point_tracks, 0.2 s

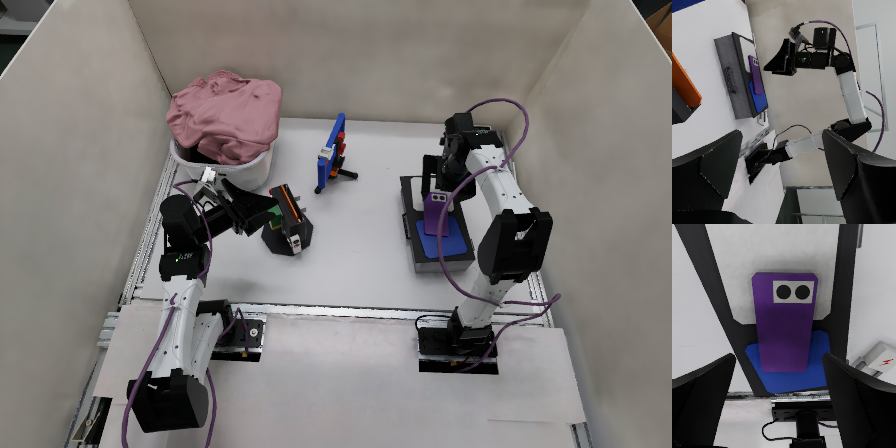R 289 -75 995, -2 24 97, 99 11 -1, 86. L -150 -36 814, 77 -52 38, 23 -33 -92, 82. Camera 988, 2 -48 -87
0: (455.3, 181.0, 0.878)
1: (421.5, 194.6, 0.995)
2: (459.7, 198.7, 0.994)
10: (222.6, 236.0, 0.768)
11: (271.2, 199.0, 0.767)
12: (268.2, 215.7, 0.860)

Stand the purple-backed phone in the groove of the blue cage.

0: (455.0, 181.3, 0.881)
1: (421.6, 195.5, 0.998)
2: (459.8, 199.7, 0.996)
10: (218.0, 232.0, 0.759)
11: (266.9, 194.6, 0.754)
12: (265.4, 211.3, 0.849)
